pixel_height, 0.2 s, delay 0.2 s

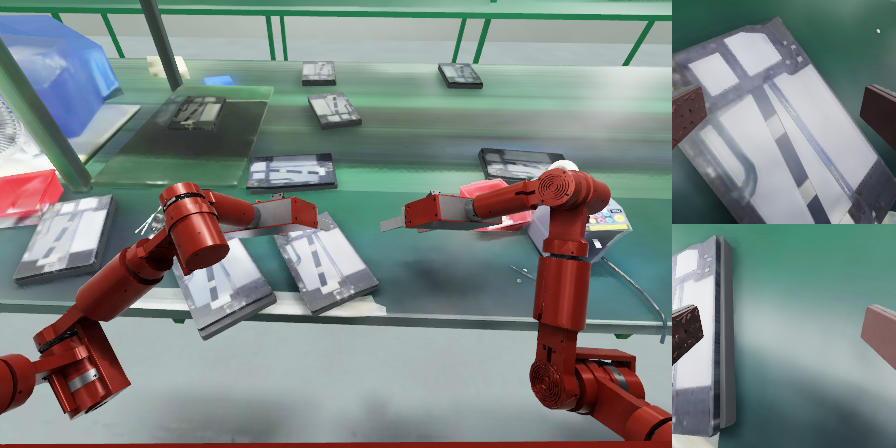R 148 486 478, -49 73 48, 87 37 32, 94. L -65 482 469, 42 73 55, 91 -37 -20, 94. Base. Head 0 45. Camera 569, 0 71 71, 100 0 0

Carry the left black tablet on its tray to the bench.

R404227083500500500500 L304229087500500500500 B517508501 E500499
